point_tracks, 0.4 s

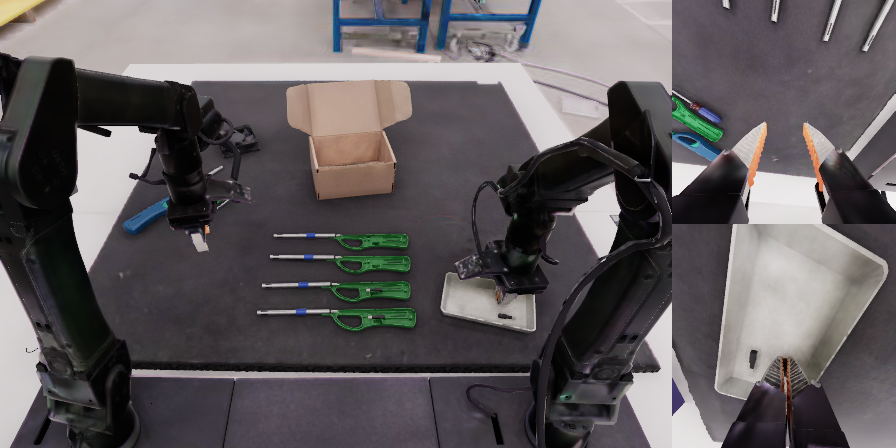R 287 124 748, 0 73 68, -10 -67 73, 5. L -230 17 747, 0 73 68, 18 67 -72, 40. Camera 623, -1 -73 -69
0: (522.4, 247.6, 0.667)
1: (505.1, 302.1, 0.739)
2: (499.7, 290.6, 0.757)
10: (185.4, 177.8, 0.665)
11: (201.3, 246.4, 0.725)
12: (202.9, 222.6, 0.769)

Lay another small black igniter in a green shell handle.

0: (527.1, 222.9, 0.639)
1: (507.4, 281.0, 0.713)
2: (504.5, 271.8, 0.727)
10: (185.4, 177.7, 0.665)
11: (201.4, 246.3, 0.725)
12: (203.0, 222.3, 0.769)
